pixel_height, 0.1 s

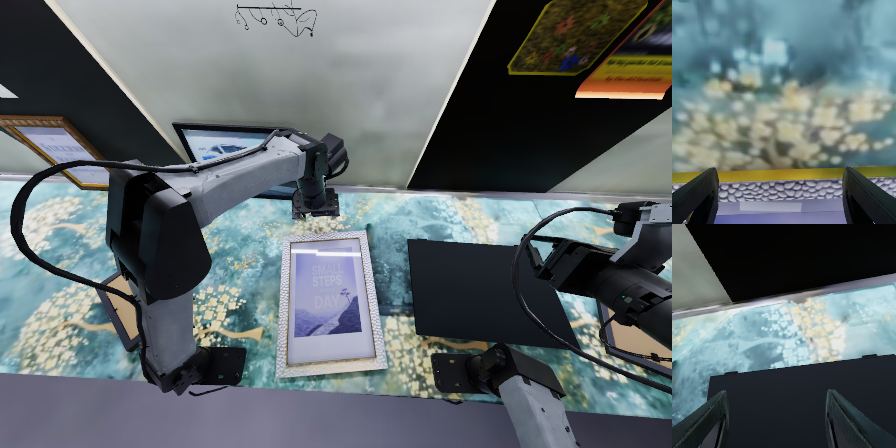R 350 317 134, 4 59 80, 98 13 -15, 59. L -54 499 296, 2 100 3, 100 -2 6, 74. Camera 553, -1 88 48, 100 1 0

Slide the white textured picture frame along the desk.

R548244236500500500501 L316218053497497504501
